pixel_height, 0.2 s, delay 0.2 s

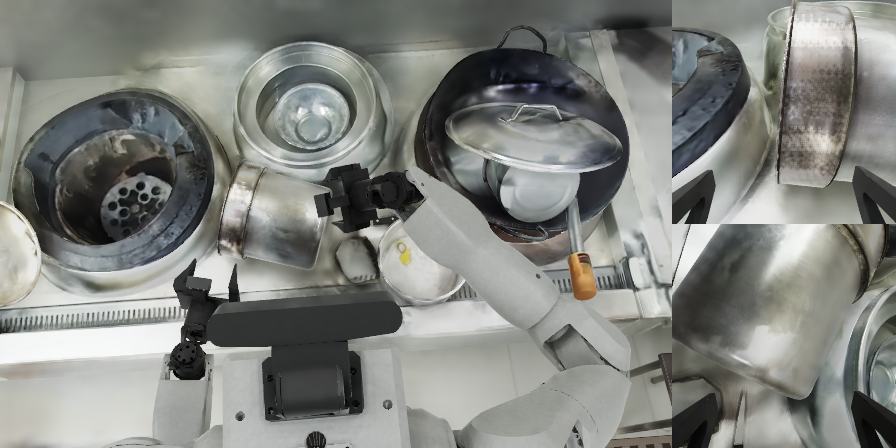R -19 1110 515, -62 75 22, -21 -43 88, 83. L -267 1192 403, 12 20 97, 99 5 -13, 84. Camera 1336, -1 92 39, 100 1 0

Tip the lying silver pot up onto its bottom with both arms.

R314190241502476487499 L217270136502504502499
